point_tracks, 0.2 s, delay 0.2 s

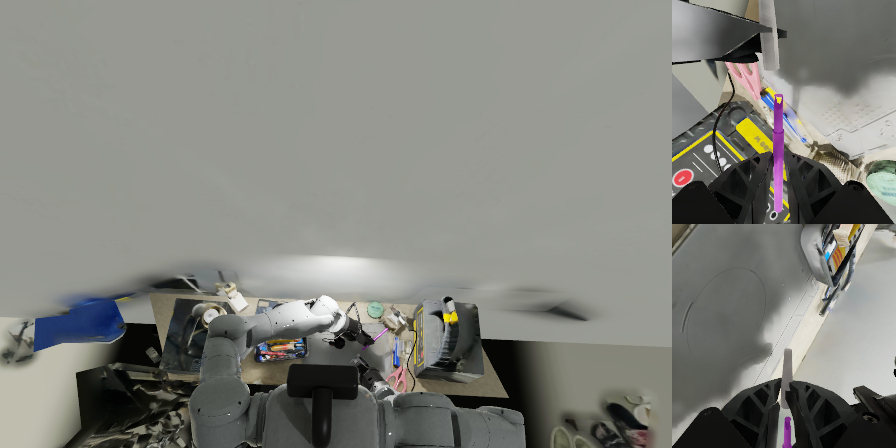R 78 474 1319, -40 -32 86, -47 -73 -50, 9. L 129 416 1337, 68 50 54, -43 -32 84, 7. Camera 1485, 1 -50 -87
0: (374.8, 381.3, 1.216)
1: (359.9, 360.3, 1.326)
2: (356.3, 355.8, 1.312)
10: (349.7, 328.3, 1.273)
11: (369.9, 337.8, 1.348)
12: (373.8, 342.2, 1.325)

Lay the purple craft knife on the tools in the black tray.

0: (373.7, 379.9, 1.220)
1: (360.5, 356.4, 1.329)
2: (358.0, 353.4, 1.319)
10: (349.8, 328.3, 1.272)
11: (370.4, 338.4, 1.345)
12: (373.3, 341.6, 1.328)
